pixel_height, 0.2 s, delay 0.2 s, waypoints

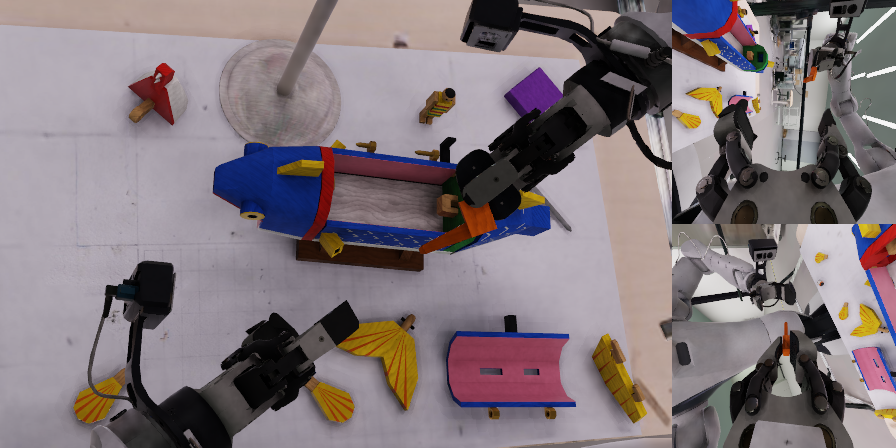R 268 550 199, -71 41 -57, 31 91 28, 10. L 156 600 95, 78 13 62, 12 -99 6, 89. Camera 852, 26 92 28, 96 -27 0

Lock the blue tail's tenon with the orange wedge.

R472189297513485491490 L344338216510501517501
